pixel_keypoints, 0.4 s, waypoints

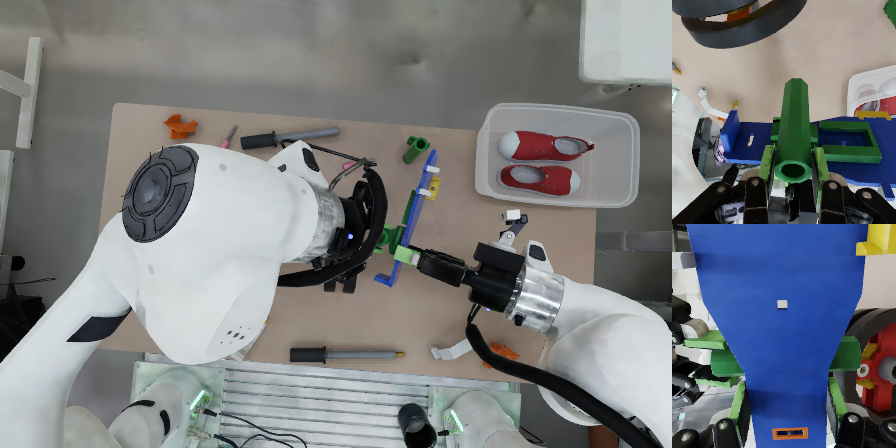R 110 45 554, -89 -32 32, 33 0 94, 59. L 64 19 510, 55 9 83, 31 -95 -9, 29. Camera 819, 0 -5 -100

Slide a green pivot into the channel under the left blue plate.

R641581499565542535569539467 L506502495550503499546522493
